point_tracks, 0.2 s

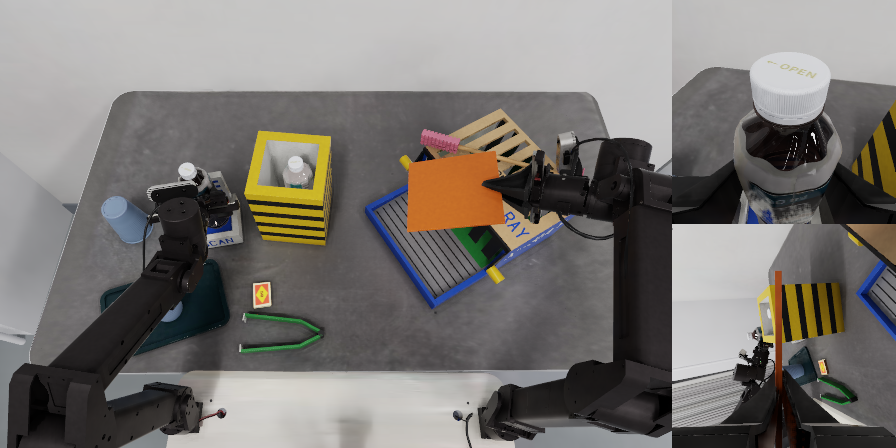R 251 -63 664, -84 -20 51, 34 55 76, 4. L -278 -68 827, -15 -64 76, 98 -17 5, 54. Camera 893, 0 -43 -90
0: (572.6, 197.7, 0.603)
1: (489.1, 181.1, 0.655)
2: (489.7, 190.2, 0.673)
10: (192.5, 228.6, 0.737)
11: (217.8, 187.7, 0.829)
12: (181.3, 193.5, 0.825)

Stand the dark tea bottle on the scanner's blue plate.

0: (572.6, 197.8, 0.603)
1: (489.1, 181.9, 0.657)
2: (489.7, 189.5, 0.672)
10: (194.0, 231.3, 0.747)
11: (208.3, 192.6, 0.839)
12: (191.8, 195.3, 0.837)
